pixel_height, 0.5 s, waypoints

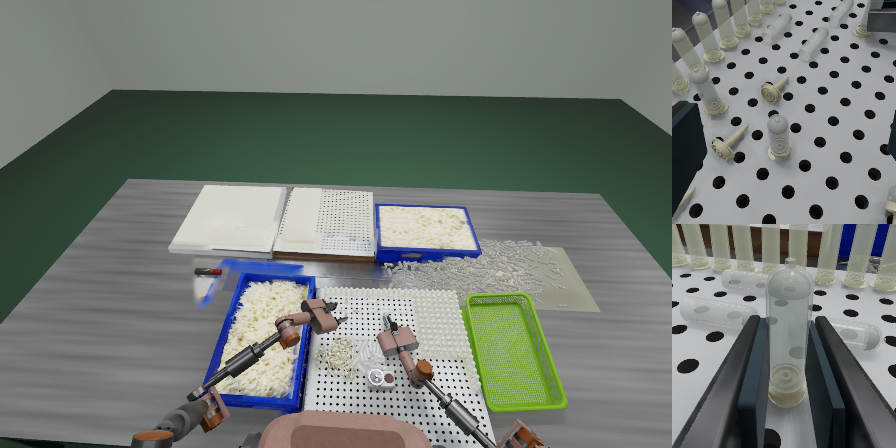R 211 1242 661, -24 21 95, 97 1 24, 13. L 9 1161 649, 69 57 45, 54 1 -84, 69. Camera 1268, 0 71 71, 100 1 0

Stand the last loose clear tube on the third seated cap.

R386318029500500500494 L340312107500500500501
